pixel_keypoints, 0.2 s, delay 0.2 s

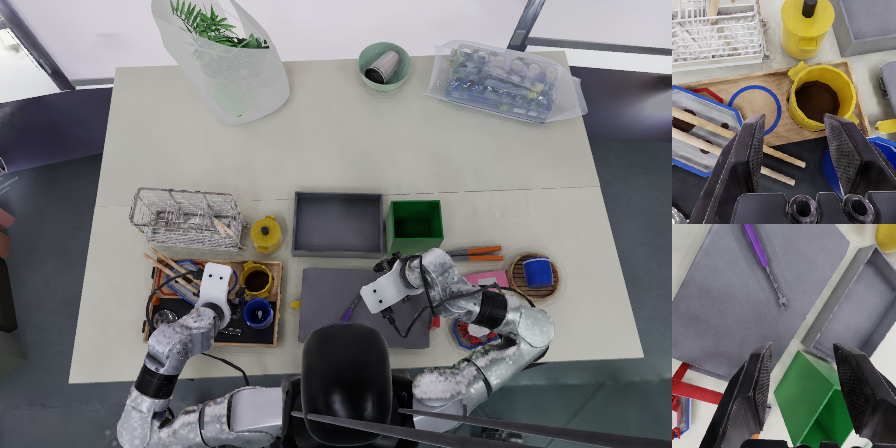R 92 105 968, -36 16 92, -49 -87 -4, 41. L -205 125 1020, 14 -32 94, 98 18 -9, 41. Camera 1103, 0 -37 -93

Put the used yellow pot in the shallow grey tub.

R546592519538625515518594522 L375637500411598500384589500
